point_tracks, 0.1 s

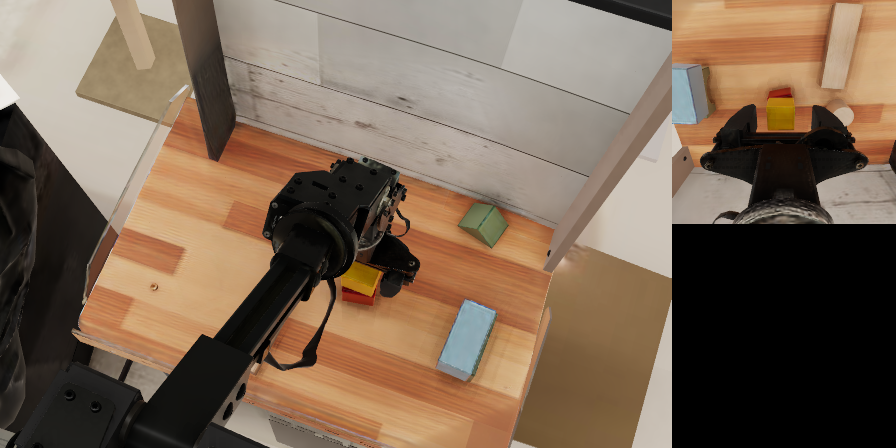R 16 35 737, 1 35 94, -93 -35 14, 56. Camera 782, 0 -36 -93
0: (357.9, 213.7, 0.625)
1: (398.4, 282.8, 0.732)
2: (313.7, 250.4, 0.743)

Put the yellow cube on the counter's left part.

0: (357.8, 216.6, 0.625)
1: (399.0, 283.6, 0.733)
2: (314.3, 251.2, 0.743)
